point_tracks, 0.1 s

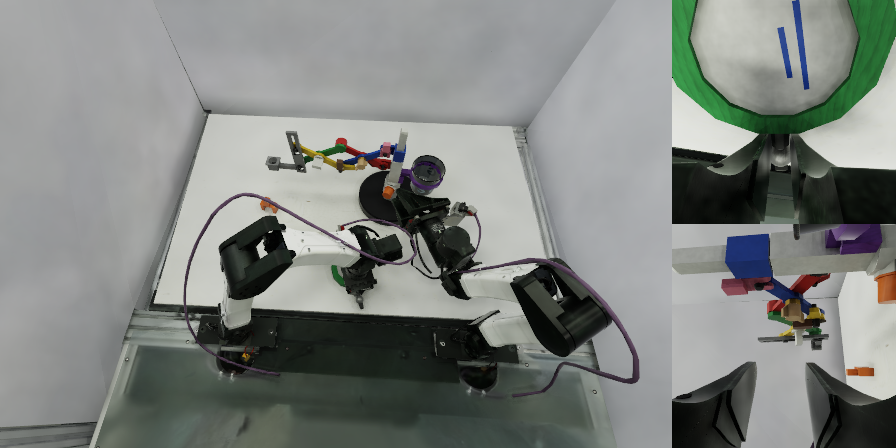R 163 -65 867, -34 -84 41, -9 46 88, 42. L 57 179 937, -3 36 93, 97 -21 11, 14. Camera 930, 0 -47 -88
0: (422.1, 239.3, 0.817)
1: (404.1, 191.4, 0.840)
2: (397.9, 204.4, 0.894)
10: (361.3, 280.7, 0.825)
11: (363.1, 288.4, 0.939)
12: (351.0, 291.3, 0.935)

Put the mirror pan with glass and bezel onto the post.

0: (422.0, 239.4, 0.817)
1: (404.0, 191.5, 0.839)
2: (397.8, 204.6, 0.894)
10: (361.5, 278.3, 0.810)
11: (361.0, 286.7, 0.923)
12: (353.7, 288.4, 0.921)
